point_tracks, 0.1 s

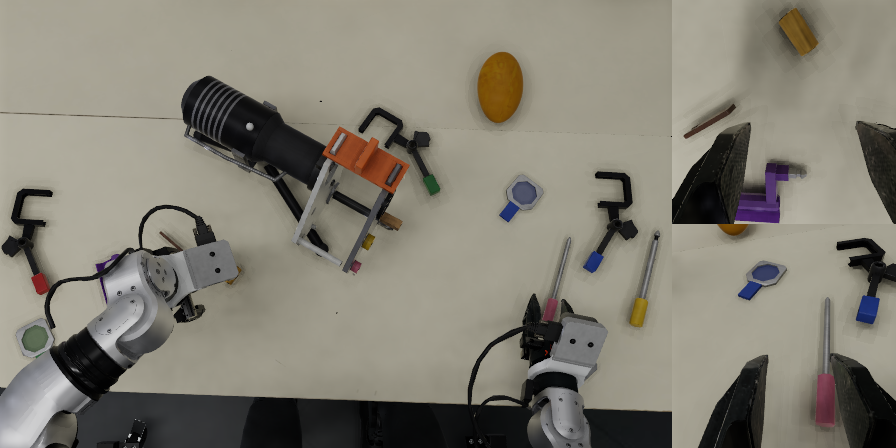R 278 105 782, 16 -75 64, 98 20 0, 33. L -193 82 792, 10 13 99, 34 93 -15, 59. Camera 840, 0 -25 -97
0: (556.1, 390.1, 0.705)
1: (529.1, 300.5, 0.782)
2: (568.9, 308.7, 0.782)
10: (153.7, 283.0, 0.673)
11: (199.0, 314.4, 0.786)
12: (180.8, 257.8, 0.798)

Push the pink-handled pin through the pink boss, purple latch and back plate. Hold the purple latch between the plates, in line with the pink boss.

0: (550.7, 396.9, 0.710)
1: (534.8, 312.3, 0.796)
2: (573.7, 326.3, 0.792)
10: (141.2, 274.2, 0.676)
11: (175.8, 314.1, 0.786)
12: (157.2, 257.5, 0.800)
